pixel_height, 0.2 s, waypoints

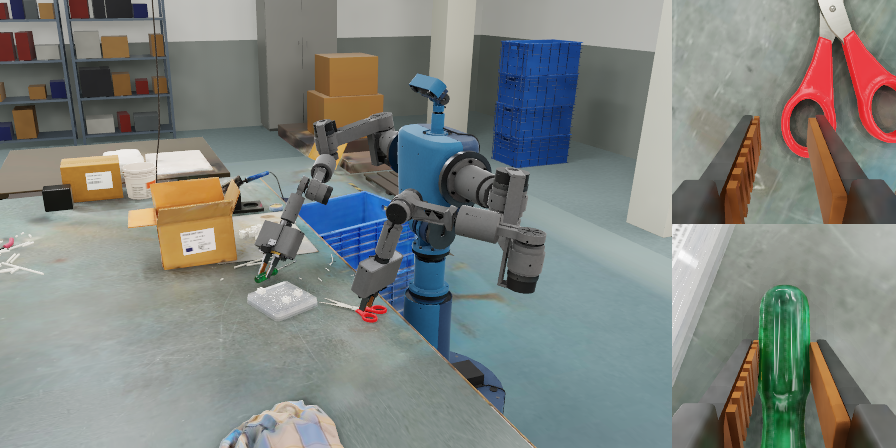R -211 773 1695, -37 79 -49, -81 -1 59, 21. L 80 759 1462, -23 95 22, 66 -1 75, 21. Camera 811, 0 34 94, 100 0 0

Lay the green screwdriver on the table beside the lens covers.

R265275033500496499479 L366304052500500500499
